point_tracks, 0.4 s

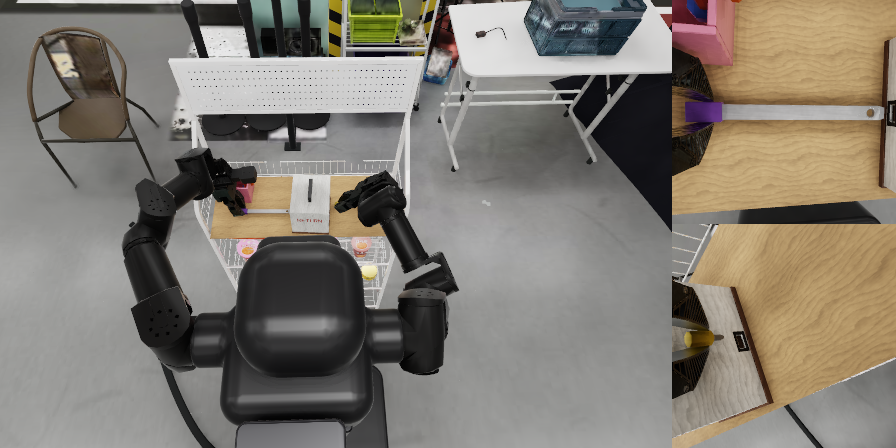R 8 -67 1387, -58 18 79, -45 75 -49, 13. L -333 -49 1441, 21 49 85, 1 86 -50, 17. Camera 1268, 2 -50 -87
0: (360.6, 196.5, 1.292)
1: (340.5, 201.1, 1.395)
2: (336.2, 208.0, 1.379)
10: (227.6, 191.4, 1.340)
11: (241.8, 214.8, 1.432)
12: (242.9, 205.9, 1.450)

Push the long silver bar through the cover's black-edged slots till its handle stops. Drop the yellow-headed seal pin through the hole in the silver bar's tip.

0: (360.5, 196.7, 1.292)
1: (339.6, 202.6, 1.392)
2: (337.0, 206.8, 1.382)
10: (236.9, 191.8, 1.340)
11: (250.4, 214.5, 1.433)
12: (251.3, 206.8, 1.449)
